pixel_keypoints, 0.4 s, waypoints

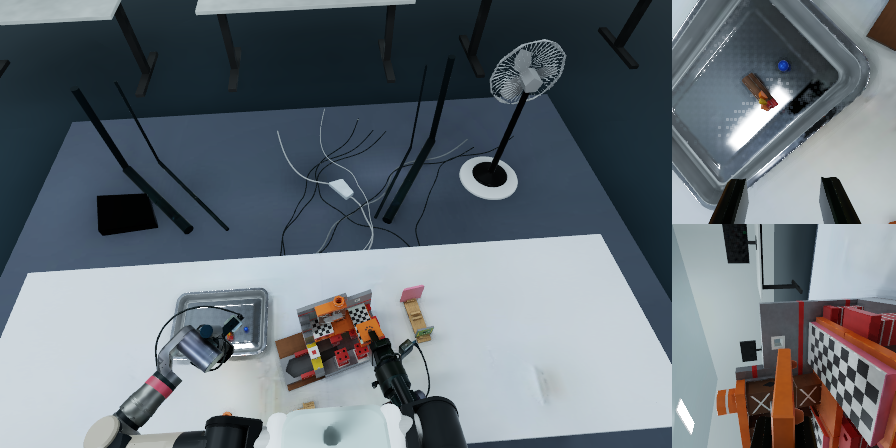R 118 361 1269, -32 -62 71, 8 73 68, 10. L -371 385 1272, -1 25 97, 76 63 -15, 46. Camera 1426, -2 -57 -82

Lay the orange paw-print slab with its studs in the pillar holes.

R537732527523678518523681514 L375681500394691499377667500
